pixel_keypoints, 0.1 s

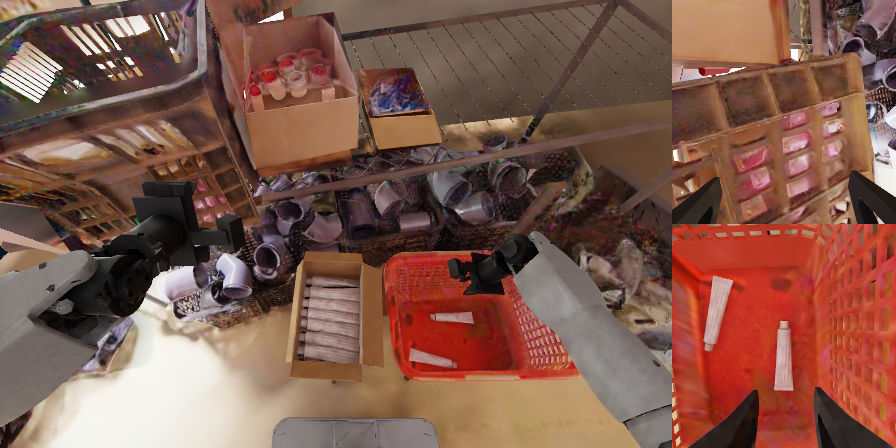R 342 164 874, -29 52 80, 0 -84 55, 33. L -221 -24 525, 7 -41 91, 4 91 41, 78. Base. Head 0 58. Camera 1422, 0 -52 -85

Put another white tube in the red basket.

R664552443633600445628566452 L318530500 B500500500
